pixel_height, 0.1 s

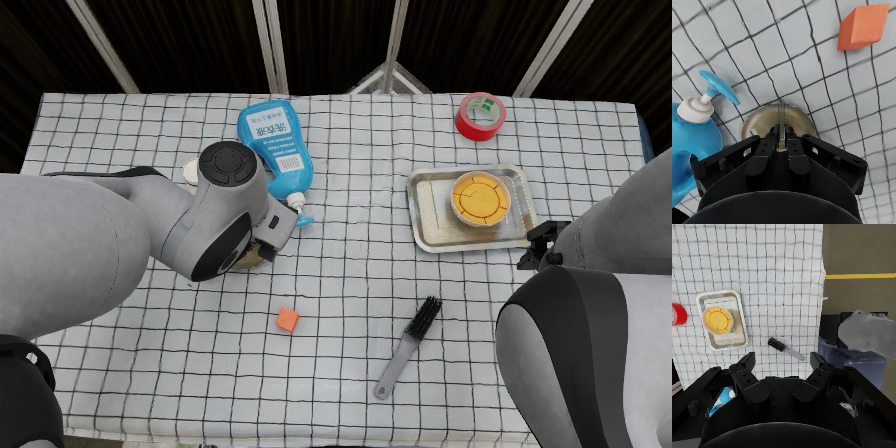R 240 519 103, 2 100 -2, -4 -2 -100, 85. L -158 793 274, -10 99 4, -42 -1 -91, 8. Camera 827, 1 93 37, 100 -1 0

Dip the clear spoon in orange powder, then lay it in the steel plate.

L249242034500500500497
